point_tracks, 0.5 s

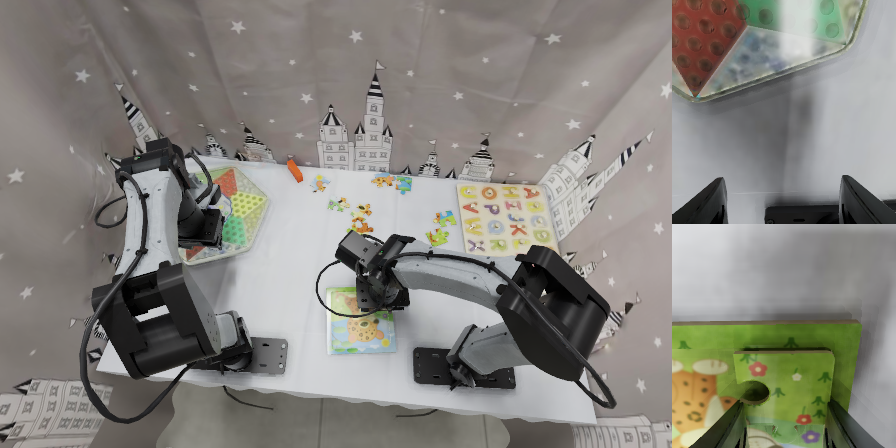R 92 172 824, 0 47 88, 100 -3 1, 39. L -266 41 766, 0 48 87, 100 5 -3, 55. Camera 827, 0 -47 -88
0: (384.5, 285.3, 0.718)
1: (364.8, 303.6, 0.824)
2: (391.8, 302.8, 0.825)
10: (183.3, 214.1, 0.661)
11: (222.9, 245.1, 0.765)
12: (186.1, 243.2, 0.768)

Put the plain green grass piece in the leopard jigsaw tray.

0: (384.5, 285.3, 0.718)
1: (361.1, 303.7, 0.824)
2: (395.5, 302.7, 0.825)
10: (183.3, 214.0, 0.661)
11: (222.9, 245.1, 0.765)
12: (186.2, 243.2, 0.768)
